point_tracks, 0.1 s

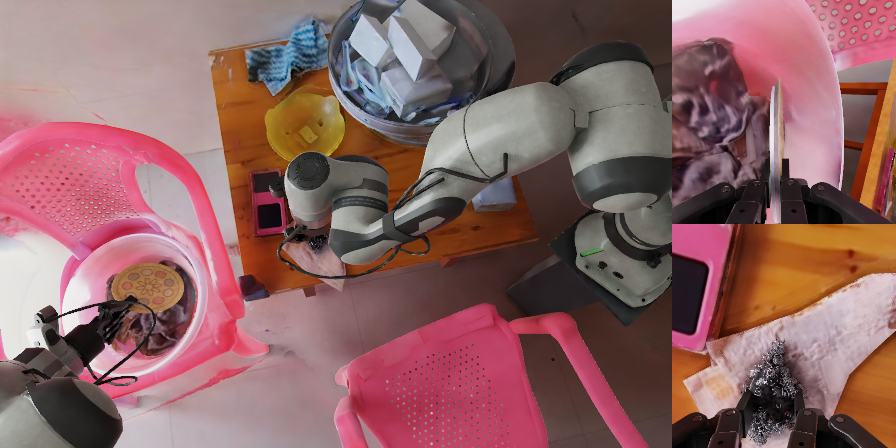R -44 25 1117, 0 30 95, 91 -39 12, 36. L -473 182 1126, 39 -50 77, 28 -73 -62, 10. Camera 1090, 0 -31 -95
0: (314.0, 218.4, 1.002)
1: (305.3, 239.7, 1.113)
2: (327.7, 230.1, 1.120)
10: (89.7, 338.8, 1.034)
11: (130.4, 298.9, 1.117)
12: (130.1, 307.1, 1.136)

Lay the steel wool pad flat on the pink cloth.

0: (314.0, 218.4, 1.002)
1: (312.5, 236.6, 1.115)
2: (320.6, 233.1, 1.118)
10: (90.0, 338.8, 1.034)
11: (130.7, 300.0, 1.120)
12: (130.5, 306.2, 1.134)
